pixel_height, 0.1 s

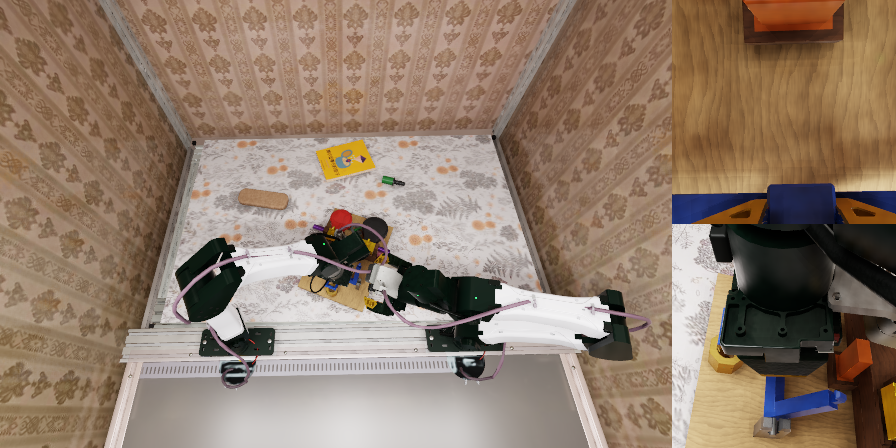R 73 779 277, -71 56 43, 31 -30 90, 83. L -19 898 347, 11 96 26, 92 0 -38, 20. Camera 958, -2 87 49, 100 3 0

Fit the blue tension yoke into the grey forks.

R374281179500500500501 L337273061516499493480
